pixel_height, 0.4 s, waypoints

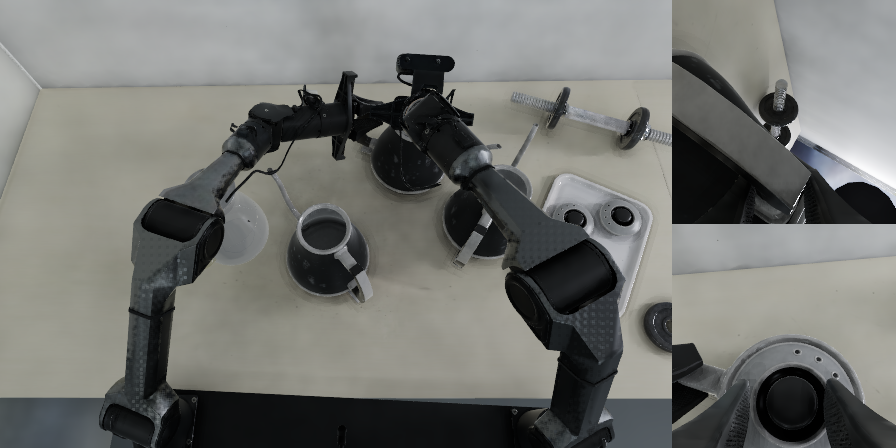R 123 671 503, 7 77 64, 99 1 -12, 41. L 52 714 535, 86 35 37, 15 -87 48, 27. Camera 869, -3 92 40, 100 3 0

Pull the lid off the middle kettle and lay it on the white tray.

R418115184499500500501 L375114153499500501473
